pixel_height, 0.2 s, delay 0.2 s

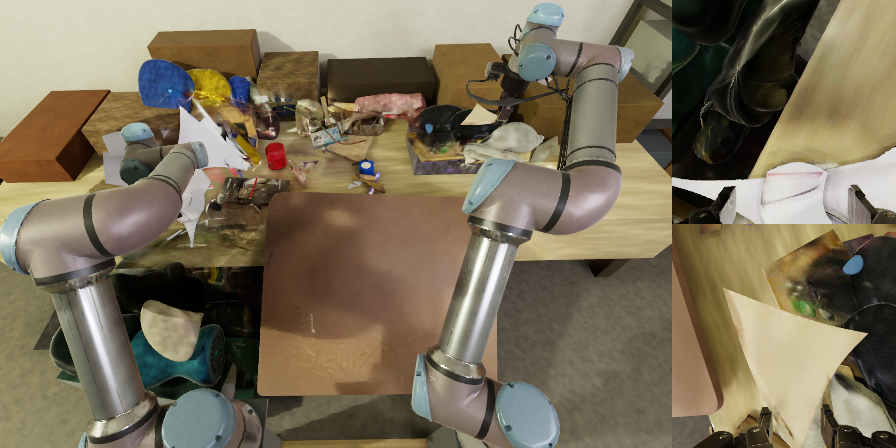R 502 622 924, 2 99 12, 32 -12 94, 42. L -576 870 779, 1 100 -6, -47 6 88, 88. Camera 922, -2 78 63, 100 2 0

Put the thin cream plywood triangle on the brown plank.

R551148192497501498460 L177209052
